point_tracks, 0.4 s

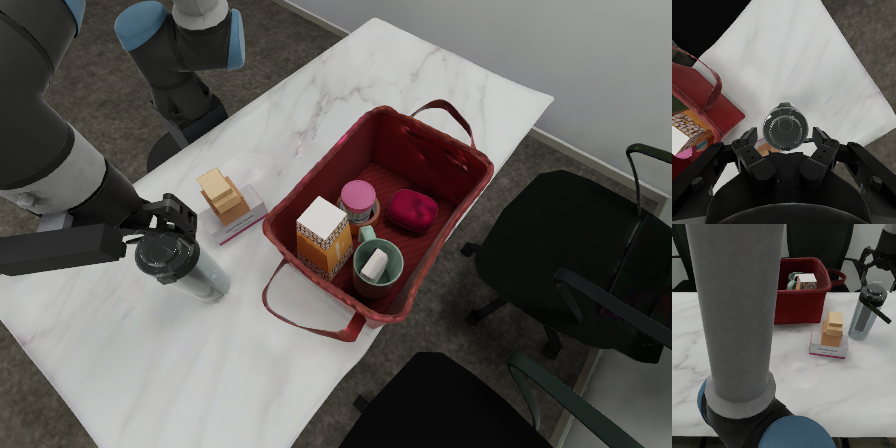R -248 29 414, 0 45 89, -99 14 -7, 85. Camera 603, -1 -45 -89
0: (92.0, 199.7, 0.307)
1: (194.3, 239.5, 0.418)
2: (115.8, 250.8, 0.411)

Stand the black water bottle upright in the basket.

0: (91.5, 197.1, 0.308)
1: (193.7, 237.8, 0.419)
2: (115.0, 249.7, 0.411)
